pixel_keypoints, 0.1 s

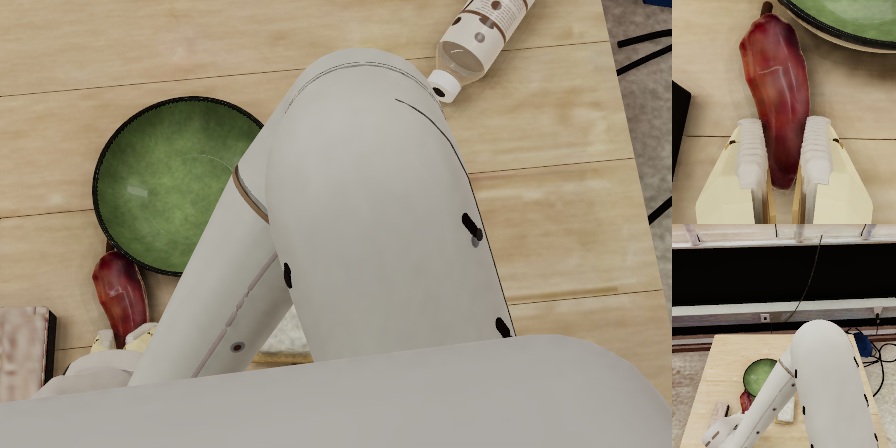R -213 123 1080, -7 -27 96, 99 -11 5, 32. Camera 1077, 0 -33 -94

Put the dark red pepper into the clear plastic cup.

R259770470267698475287695474
